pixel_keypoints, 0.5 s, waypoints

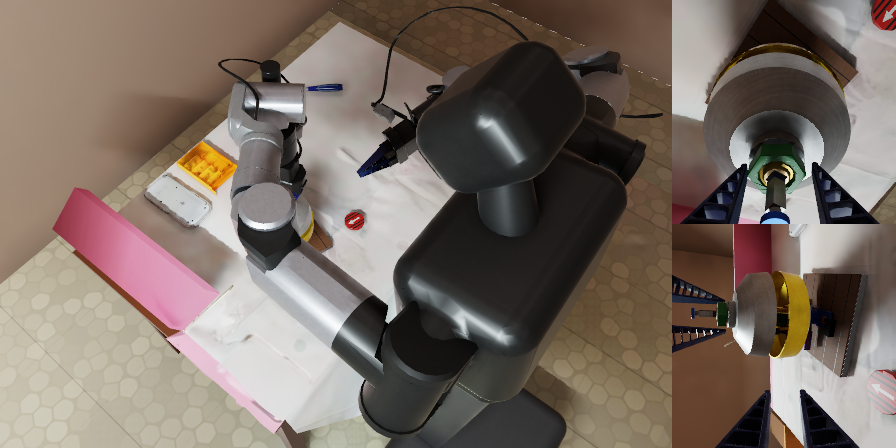R 58 -118 1226, -85 52 8, 23 22 95, 22. L -119 -50 1152, 0 53 85, 95 27 -17, 47. Camera 1153, -1 -50 -86

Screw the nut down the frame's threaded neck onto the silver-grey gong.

R571380500524419503526426498 L439411498458449514430477483
